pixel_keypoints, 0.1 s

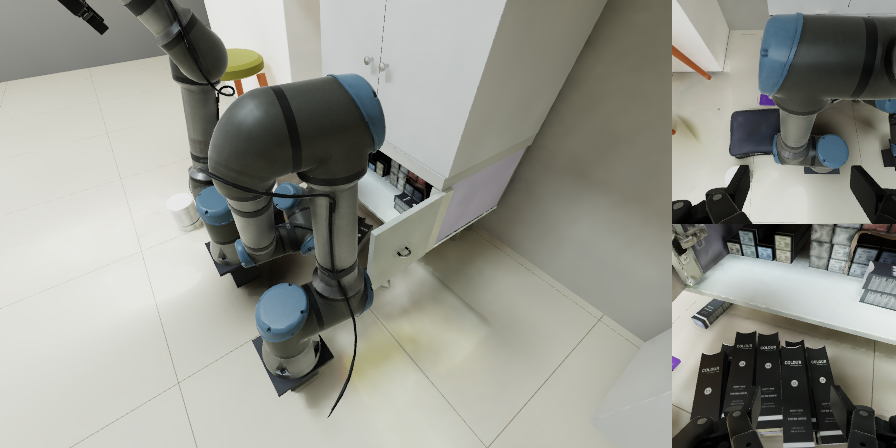R -7 -50 1037, 41 6 91, 82 40 -40, 65. L -496 -419 622, 41 41 81, 57 59 -58, 87. Camera 938, 0 -70 -71

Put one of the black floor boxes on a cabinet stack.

R480503532487499526504511532 L199126500272216500267201500
